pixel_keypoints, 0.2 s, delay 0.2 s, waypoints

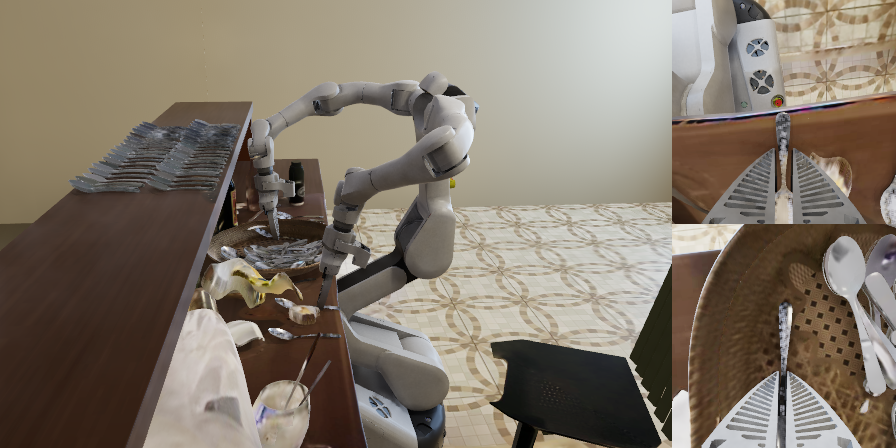R -221 44 2174, 11 93 34, -5 35 -94, 7. L -43 227 1697, -26 90 35, -4 35 -94, 19. Camera 814, 0 -94 -34

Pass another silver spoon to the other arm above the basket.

R436473501442516504440522498 L496563499485621505486615495
